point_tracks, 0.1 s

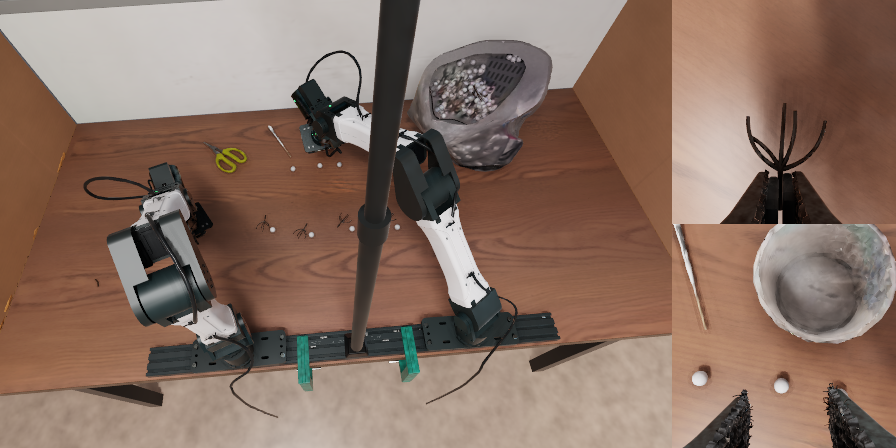R -42 -221 1014, -12 -6 99, 96 -25 10, 33. L -353 25 932, -22 26 94, 79 -51 33, 1. Camera 879, -2 -51 -86
0: (323.9, 132.2, 0.895)
1: (310.3, 142.7, 1.011)
2: (329.6, 138.2, 1.017)
10: (183.2, 221.0, 0.819)
11: (194.7, 231.8, 0.935)
12: (186.6, 236.4, 0.928)

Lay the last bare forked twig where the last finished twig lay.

0: (309.6, 136.6, 0.904)
1: (296.8, 145.0, 1.019)
2: (315.9, 140.6, 1.025)
10: (190.4, 220.8, 0.834)
11: (206.4, 230.5, 0.952)
12: (198.3, 233.2, 0.948)
